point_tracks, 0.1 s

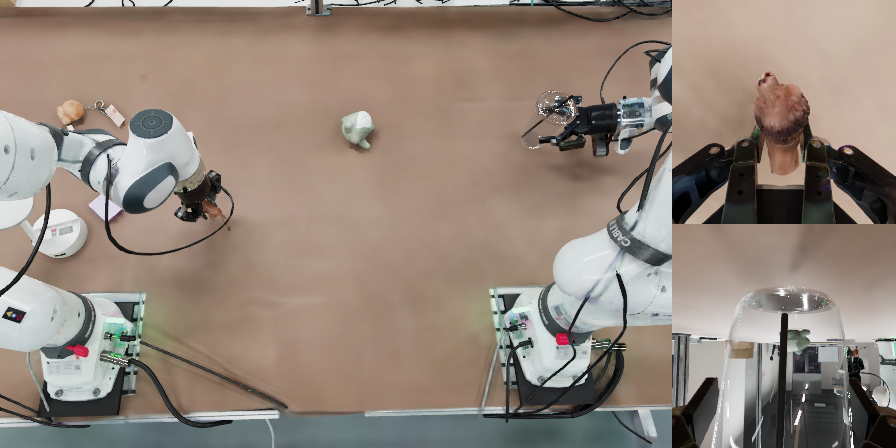R 532 -257 1130, -93 3 37, -12 93 -36, 85. L -309 -36 1041, -1 37 93, 52 -79 32, 31. Camera 1035, 1 -37 -93
0: (590.8, 120.8, 1.086)
1: (537.3, 109.6, 1.149)
2: (539.4, 143.2, 1.111)
10: (193.8, 186.5, 0.930)
11: (214.8, 201.0, 1.049)
12: (201.9, 217.3, 1.033)

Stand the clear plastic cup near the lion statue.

0: (591.6, 120.4, 1.080)
1: (537.7, 109.6, 1.144)
2: (540.2, 143.2, 1.106)
10: (192.2, 187.2, 0.923)
11: (209.3, 206.2, 1.038)
12: (204.2, 212.7, 1.032)
